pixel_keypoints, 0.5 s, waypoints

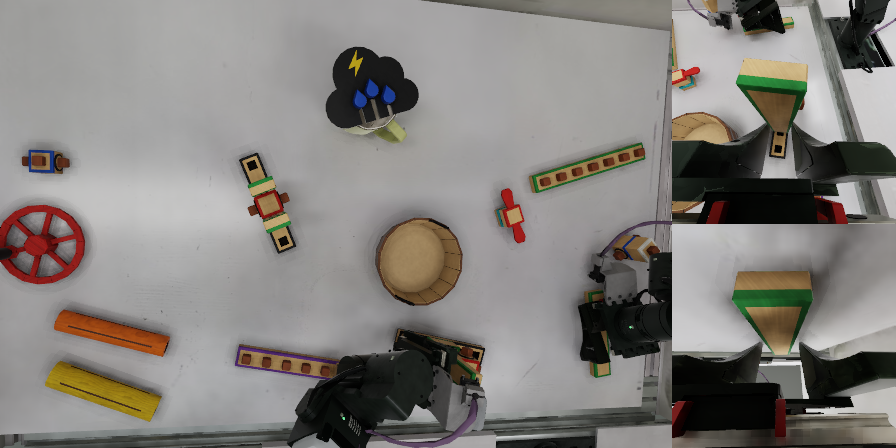R 484 228 794, -11 30 95, 98 -13 16, 60. L 161 210 672, 85 9 52, -13 99 3, 32. Camera 702, 16 5 -98

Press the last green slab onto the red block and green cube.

R815675496741683497781671498 L538710511596720513598683516
